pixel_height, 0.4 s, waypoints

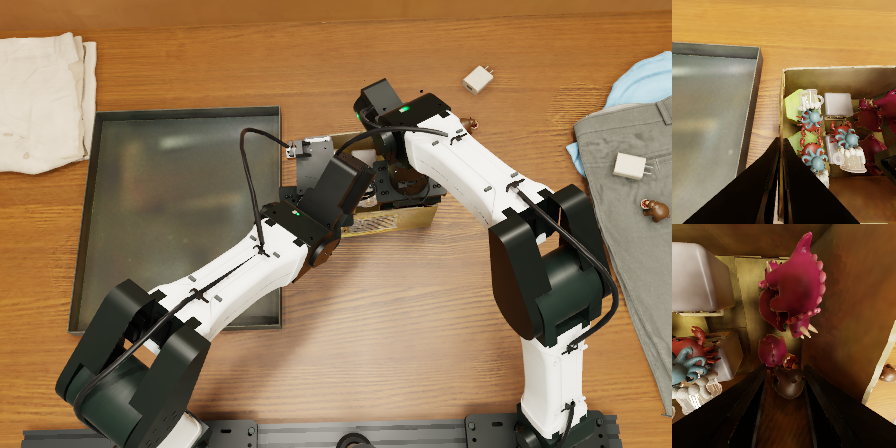R 112 842 351, 14 99 5, 99 -14 8, 39. L -38 808 351, -6 76 65, 100 1 8, 5. Camera 898, -1 94 34, 100 1 0

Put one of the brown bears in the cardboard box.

R413191084499500497498 L315189090500499500495
